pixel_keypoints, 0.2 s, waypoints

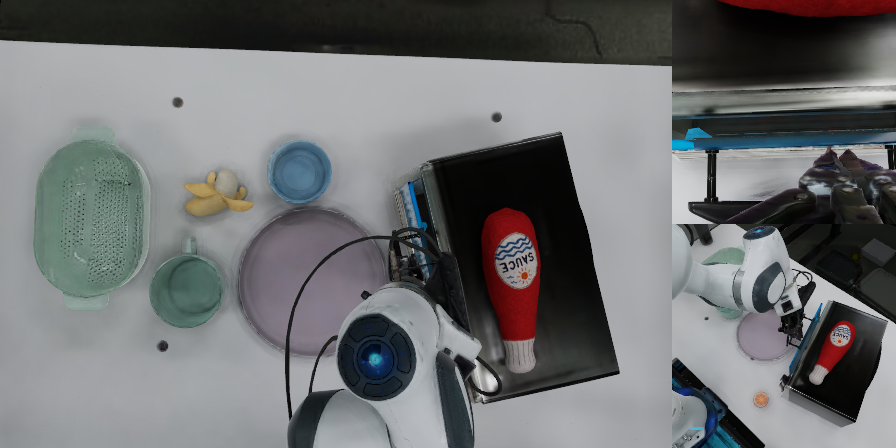R 134 102 855, 28 -1 96, 18 98 -4, 0. Camera 1044, 4 -5 -100

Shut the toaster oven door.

R593612499597587500599602501
